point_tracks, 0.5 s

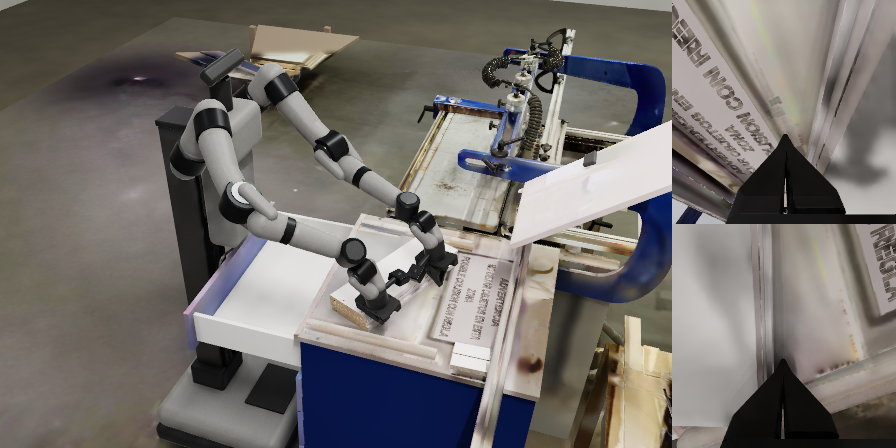R 120 250 1708, 20 66 73, 72 40 -56, 0. L 289 163 1836, 21 84 50, -71 -22 67, 0. Camera 1166, 0 -83 -56
0: (375.5, 293.7, 1.621)
1: (379.6, 319.0, 1.713)
2: (385.5, 322.7, 1.702)
10: (434.3, 247.1, 1.776)
11: (437.1, 281.6, 1.843)
12: (443.0, 283.7, 1.829)

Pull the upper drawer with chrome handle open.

0: (375.5, 296.7, 1.625)
1: (380.1, 321.9, 1.717)
2: (386.0, 325.6, 1.706)
10: (433.2, 250.6, 1.782)
11: (436.0, 285.0, 1.848)
12: (441.8, 287.0, 1.835)
